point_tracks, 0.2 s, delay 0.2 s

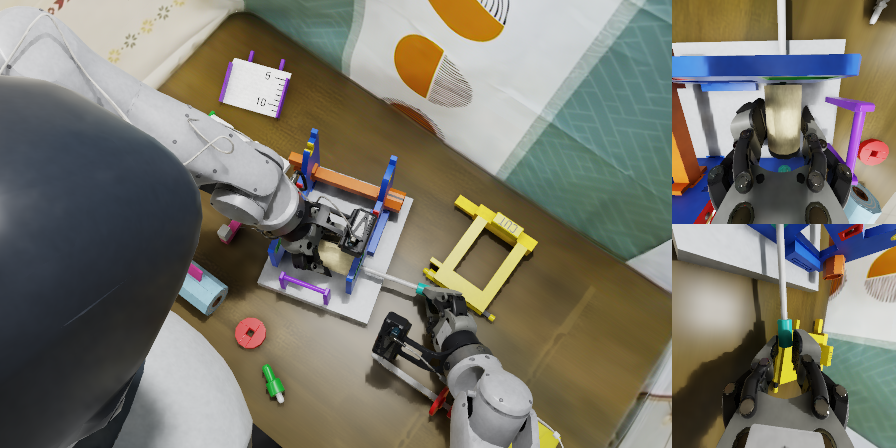R 160 117 1079, -21 -56 80, 27 -82 -50, 18. L -8 56 1109, 47 45 76, -35 88 -31, 45. Camera 1105, 0 -33 -94
0: (461.1, 347.4, 0.983)
1: (430.2, 304.3, 1.089)
2: (438.3, 286.4, 1.070)
10: (293.9, 224.7, 1.019)
11: (324.0, 274.8, 1.099)
12: (337.9, 239.7, 1.120)

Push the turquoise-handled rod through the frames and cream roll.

0: (452.6, 344.5, 0.984)
1: (424.3, 297.5, 1.086)
2: (428.5, 288.1, 1.076)
10: (293.8, 224.5, 1.019)
11: (328.8, 262.3, 1.107)
12: (333.0, 251.6, 1.113)
